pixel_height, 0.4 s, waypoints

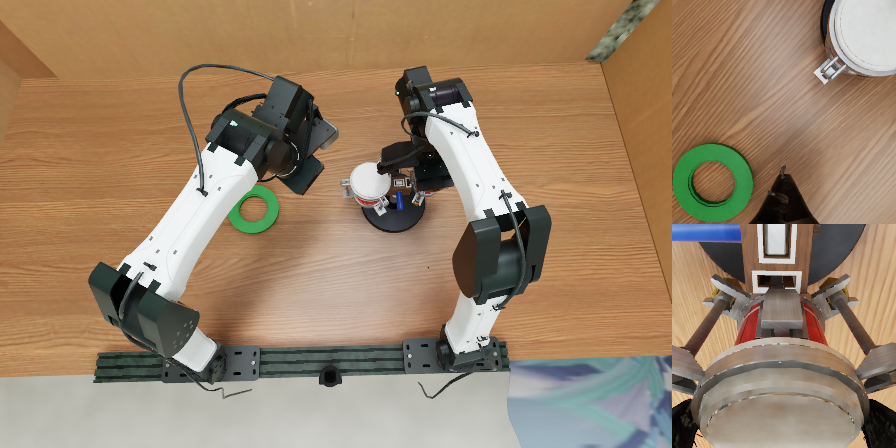R 190 736 362, 26 96 4, -6 -2 100, 73. L -67 674 332, 23 94 26, 74 1 -67, 0. Camera 907, -1 95 32, 100 1 0

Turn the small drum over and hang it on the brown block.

R433170171499499500460 L304171233
